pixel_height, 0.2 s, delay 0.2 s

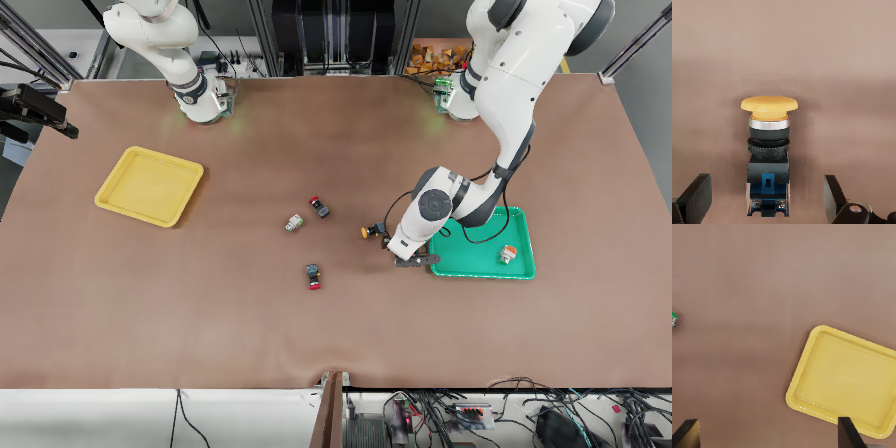R -511 403 312, 3 100 9, -100 3 -7, 84. L 195 895 242, -1 100 1, -100 -1 -10, 72. Camera 939, -2 94 34, 100 2 0

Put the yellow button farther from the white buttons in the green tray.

L399248027499500500501
